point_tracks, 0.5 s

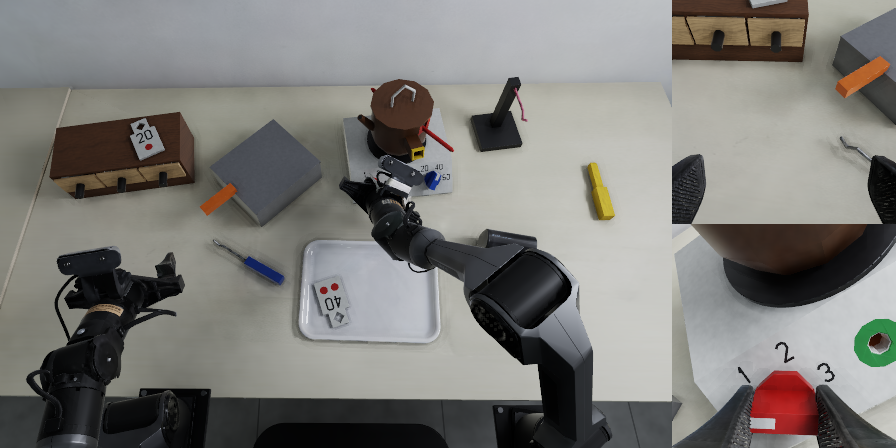R 79 -74 916, -7 -43 90, 88 40 25, 35. L -312 67 723, -9 -46 88, 99 -14 2, 92. Camera 855, -3 -41 -91
0: (385.1, 210.8, 0.807)
1: (363.5, 181.4, 0.909)
2: (386.9, 192.7, 0.923)
10: (113.6, 313.6, 0.617)
11: (174.8, 260.8, 0.724)
12: (104.8, 271.1, 0.722)

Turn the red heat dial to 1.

0: (385.1, 211.4, 0.808)
1: (367.9, 178.4, 0.907)
2: (381.6, 197.6, 0.927)
